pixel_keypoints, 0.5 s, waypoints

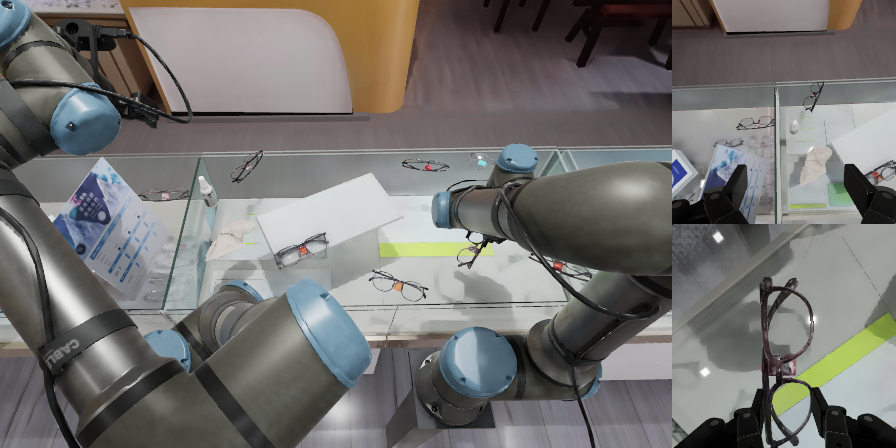R 383 39 1073, 0 57 82, -82 -47 33, 45. L -380 -186 732, 0 10 100, 100 1 0, 88. Camera 916, 0 -57 -82

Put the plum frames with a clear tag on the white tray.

R660463460649509470640503458
